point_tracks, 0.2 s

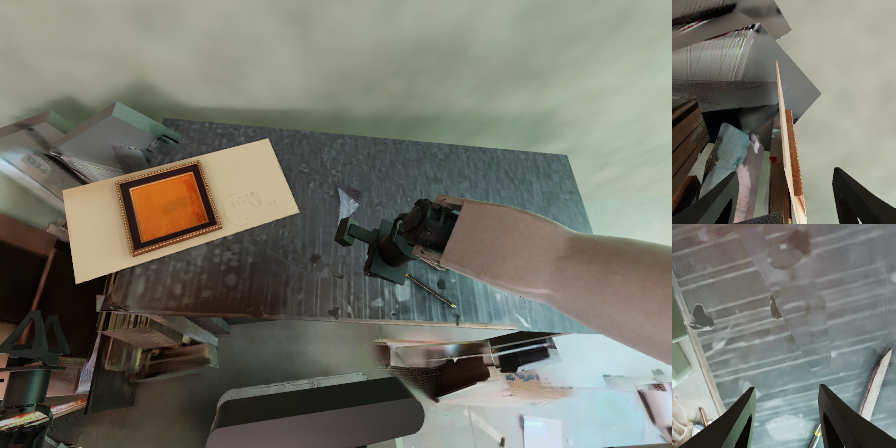R 69 78 670, -34 35 87, 27 -85 44, 39. L -551 180 644, -9 -92 38, 25 -39 -88, 58. Camera 726, 12 -42 -90
0: (402.4, 245.8, 0.565)
1: (367.6, 277.6, 0.657)
2: (374.5, 250.3, 0.683)
10: (27.2, 389.9, 0.598)
11: (32.4, 316.2, 0.610)
12: (53.1, 322.3, 0.678)

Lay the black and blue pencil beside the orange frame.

0: (424.3, 252.1, 0.566)
1: (386.4, 282.8, 0.658)
2: (394.5, 255.5, 0.685)
10: (27.2, 389.8, 0.598)
11: (32.3, 316.1, 0.609)
12: (53.3, 322.3, 0.679)
